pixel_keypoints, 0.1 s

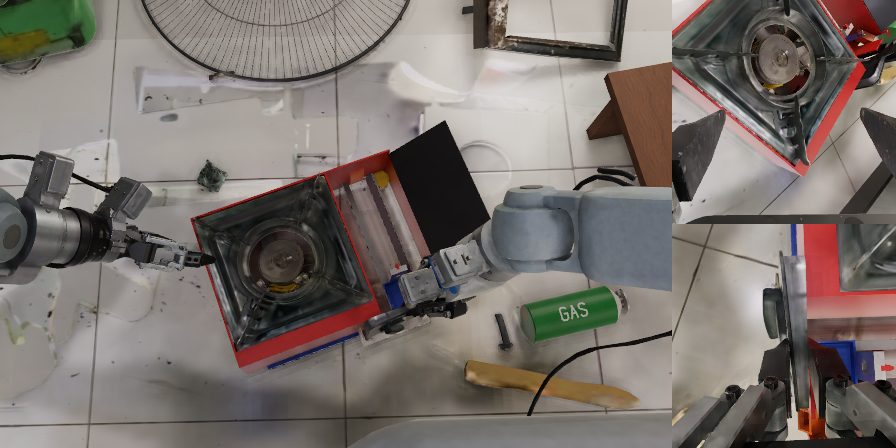R 107 127 1069, -41 41 81, -36 -89 27, 12. L -195 37 971, 62 12 78, 74 23 -63, 86. Camera 1183, 0 -30 -96

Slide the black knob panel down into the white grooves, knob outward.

R614586507574635508569617505 L282527500381555502335527499
